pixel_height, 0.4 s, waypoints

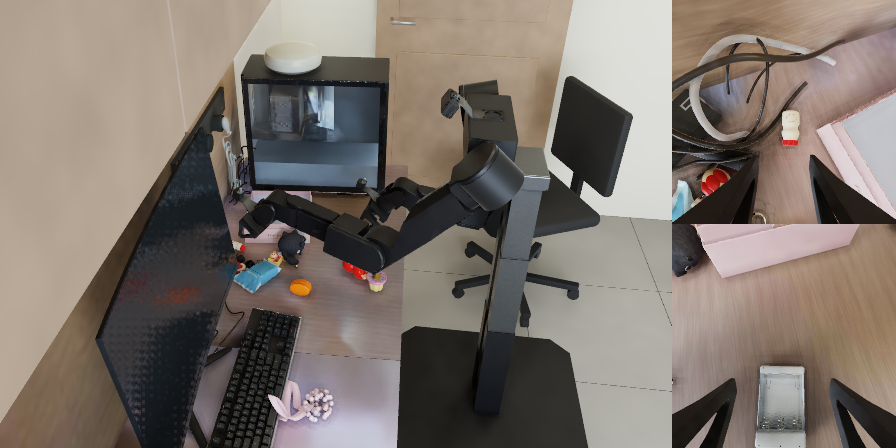R 85 1155 1707, -61 76 21, 33 -1 95, 73. L -262 1127 1613, -57 76 32, 46 -3 89, 39. Camera 1217, 0 56 83, 100 0 0

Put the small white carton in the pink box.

R364221061500501499501 L240224093497504500499
